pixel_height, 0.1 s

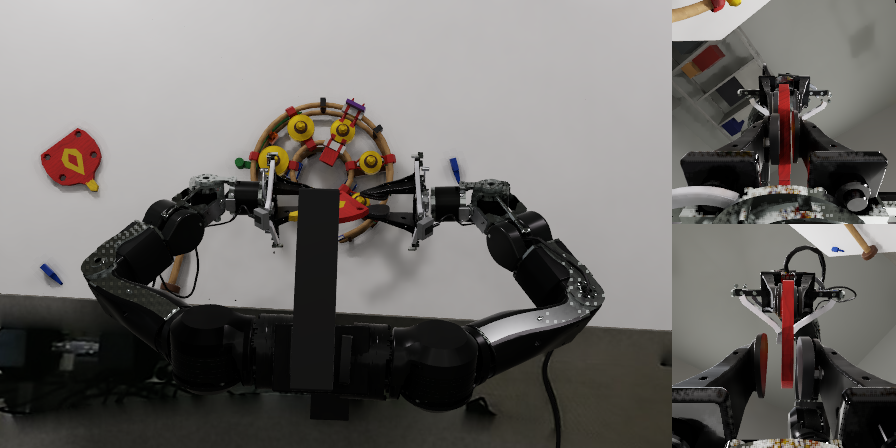R 50 1344 239, -100 4 2, 1 56 -83, 24. L -24 1362 246, 100 -5 0, -3 -55 83, 10. Camera 1560, 0 99 15, 100 0 0

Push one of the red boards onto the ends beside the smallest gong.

R361204217500499500499 L322201198500500500490
